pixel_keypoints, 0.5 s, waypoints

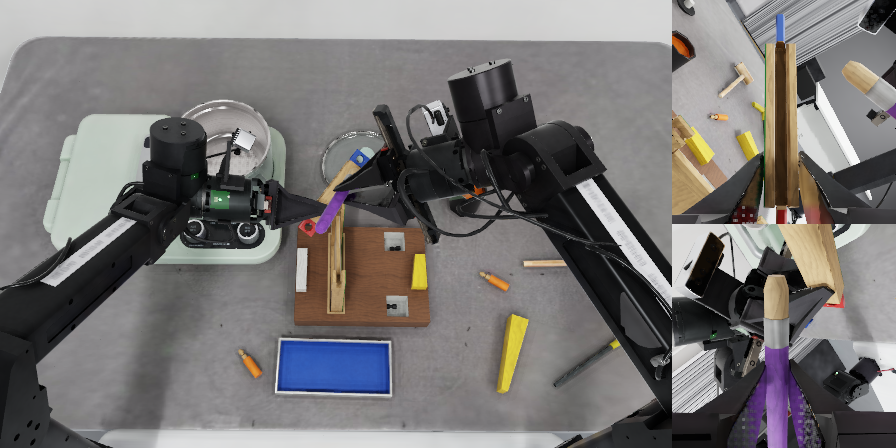R 12 -36 620, -86 16 49, 40 81 43, 13. L -23 -20 703, 98 8 18, 17 7 -98, 18. Camera 849, 3 -44 -90

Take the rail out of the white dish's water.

R630386572528417548534438538 L390465501484478515482477490
